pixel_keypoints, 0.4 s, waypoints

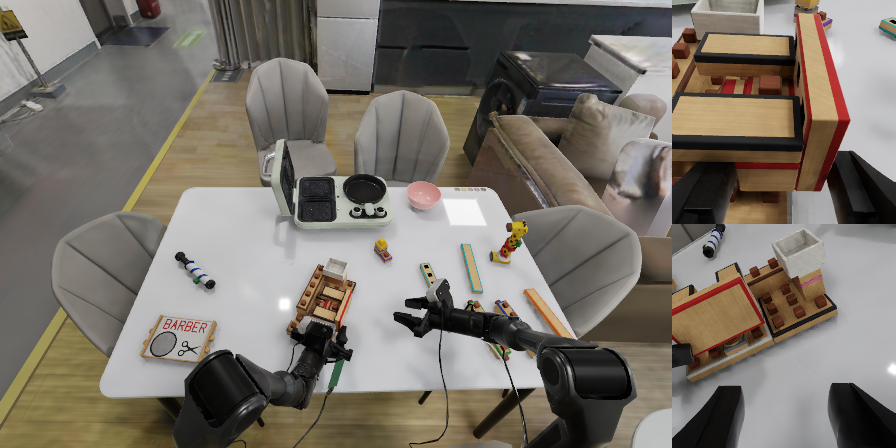R 177 223 850, -80 -2 60, 58 -31 75, 43. L -12 267 855, 33 -32 89, 93 27 -25, 47. Camera 875, 2 -69 -73

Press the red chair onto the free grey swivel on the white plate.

R614642500562639497574618504 L478702501505661504487650500
